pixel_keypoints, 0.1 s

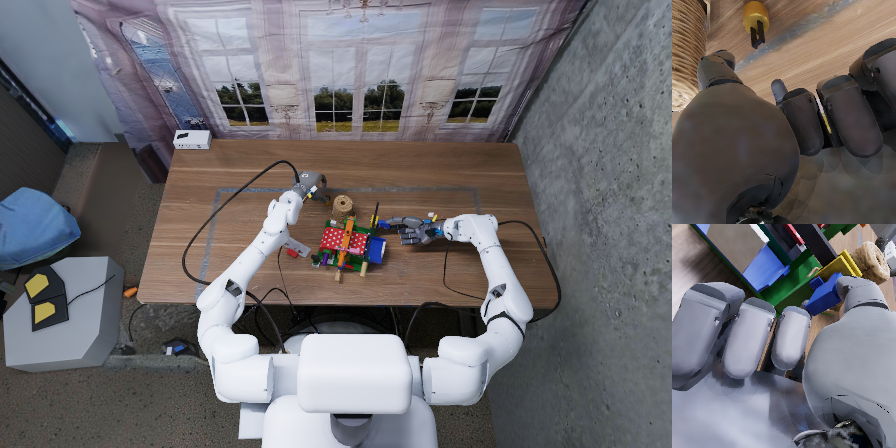R 182 4 1408, -100 1 -3, 2 -48 -88, 27, tips -65 -142 233, -62 -177 233, -26 -135 139, -12 -143 129, 5 -151 122. L -44 -114 1472, 20 38 90, -14 -90 41, 44, tips -72 142 219, -72 195 219, -32 147 125, -13 153 117, 9 153 118. Camera 1335, 1 -48 -88

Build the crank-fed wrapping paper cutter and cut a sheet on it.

R585501500550503492551500508t500500500i500500500r500500500 L479430513486442513489467509t500500500i500500500m500500500
